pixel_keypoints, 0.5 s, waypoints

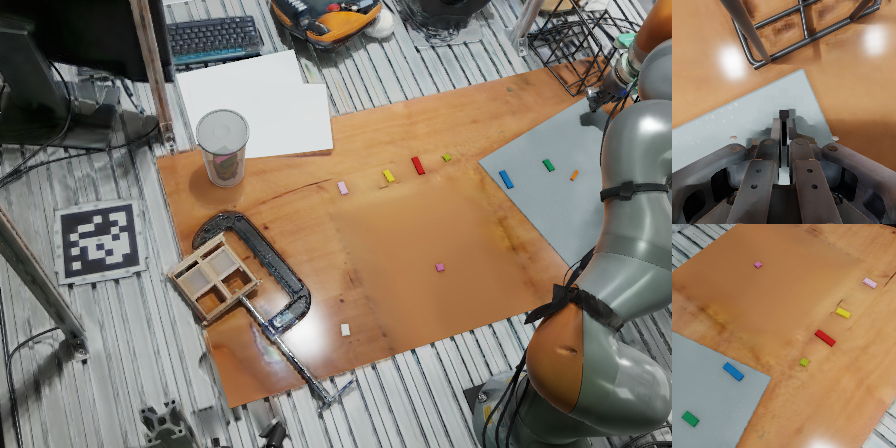R 649 -299 1700, -12 28 95, 98 -12 16, 6. Camera 1345, 10 -45 -89

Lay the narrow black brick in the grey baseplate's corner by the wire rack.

R780294506751327506759327506
